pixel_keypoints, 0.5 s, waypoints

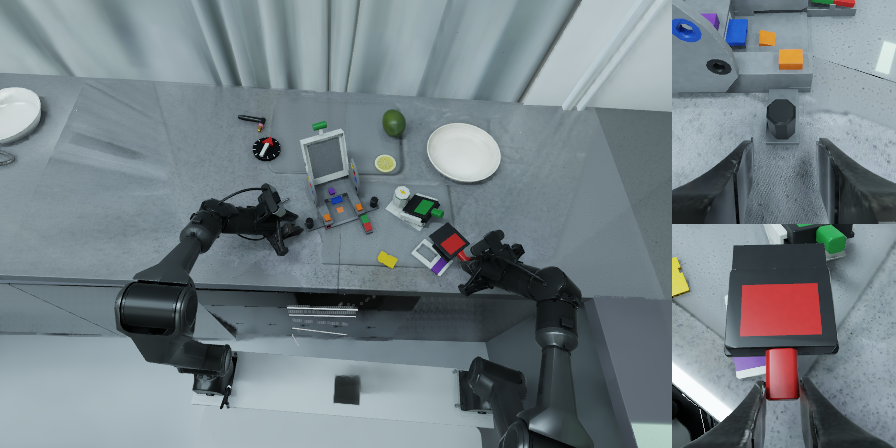R 287 83 848, -33 -11 94, 81 -55 22, 17. L -97 1 937, 69 6 72, 38 82 -42, 31. Camera 873, 1 -47 -88

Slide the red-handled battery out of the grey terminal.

R693557561646544551651537548 L418495500464516497456486500
